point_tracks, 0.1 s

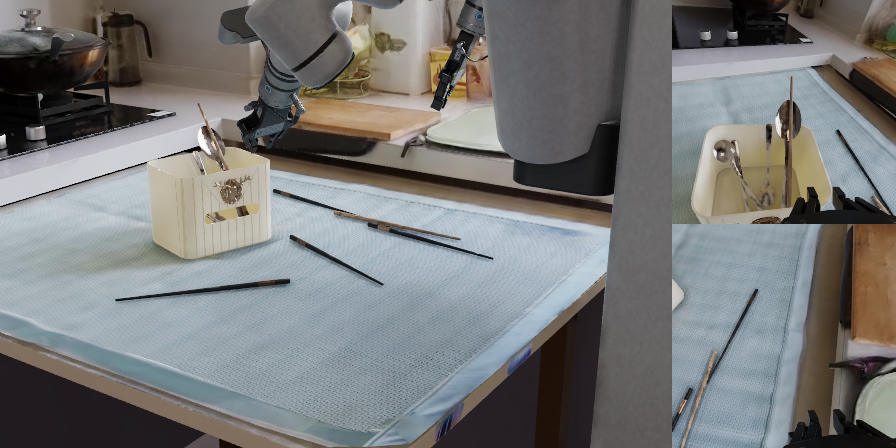R 186 -219 1706, -35 84 42, 37 -29 88, 19. L -115 -125 1451, -25 44 86, 87 -30 40, 20. Camera 511, -1 -95 -32
0: (466.9, 40.2, 1.655)
1: (436.8, 103.8, 1.688)
2: (442.7, 99.9, 1.723)
10: (275.9, 98.8, 1.348)
11: (271.9, 138.7, 1.459)
12: (248.5, 145.6, 1.443)

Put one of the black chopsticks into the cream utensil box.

0: (466.9, 40.2, 1.655)
1: (436.7, 103.8, 1.688)
2: (442.7, 99.8, 1.723)
10: (289.2, 93.8, 1.346)
11: (287.4, 144.4, 1.450)
12: (263.9, 151.1, 1.432)
